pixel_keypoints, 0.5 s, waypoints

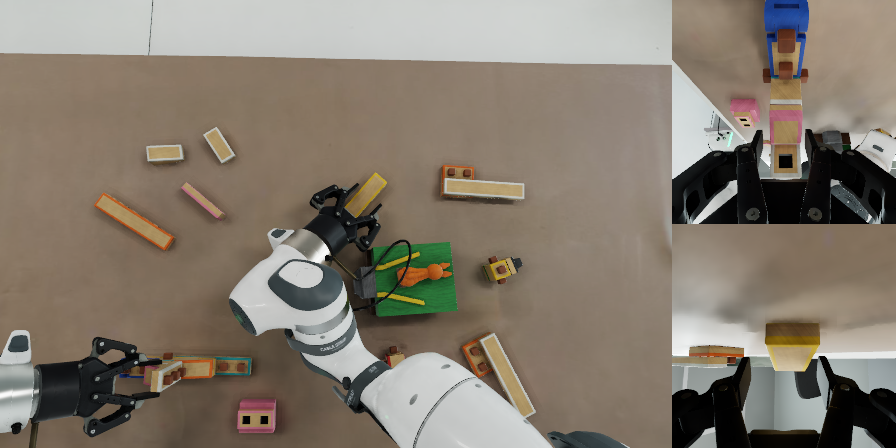R 59 -51 852, 59 -55 60, -73 -68 10, 57. L -297 250 701, 70 12 70, 3 -99 15, 47. Camera 864, 2 -15 -99

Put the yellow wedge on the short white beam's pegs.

R494509507542476508516440506 L247740520328692520325759519
